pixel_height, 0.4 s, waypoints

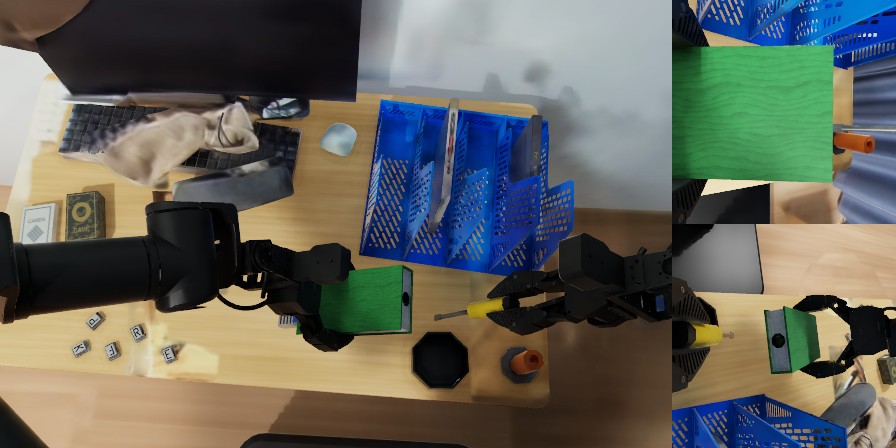R 226 811 169, -58 81 2, 15 8 99, 22. L 25 947 197, 57 82 -4, -7 0 -100, 96. Camera 1071, 0 94 34, 100 0 0

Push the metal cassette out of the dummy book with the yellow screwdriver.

R551342224496503440478 L352307124500500500459
